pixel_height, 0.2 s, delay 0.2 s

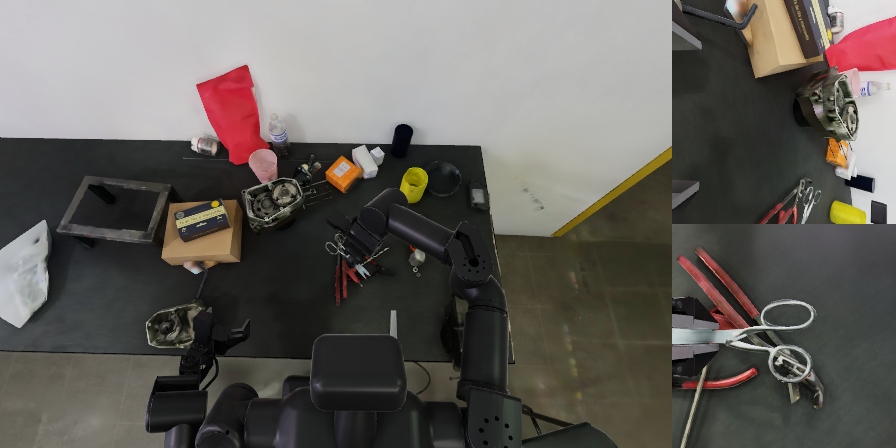R 54 1148 384, -12 99 -4, 66 11 74, 14. L -299 1082 207, 23 58 78, 96 2 -29, 107. Camera 1219, 0 91 41, 100 0 0

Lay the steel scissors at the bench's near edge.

R355259086500500501486
